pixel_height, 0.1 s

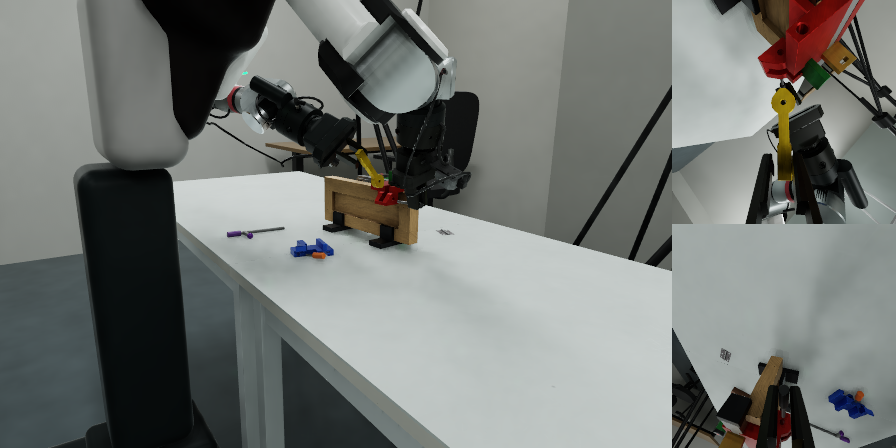R 167 203 993, 16 97 20, -75 25 -62, 11. L 46 116 1023, 81 50 -32, 59 -65 48, 15. Camera 328, 0 25 97, 100 0 0

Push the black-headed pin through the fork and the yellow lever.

R417201126500500500489 L359158210500500499485
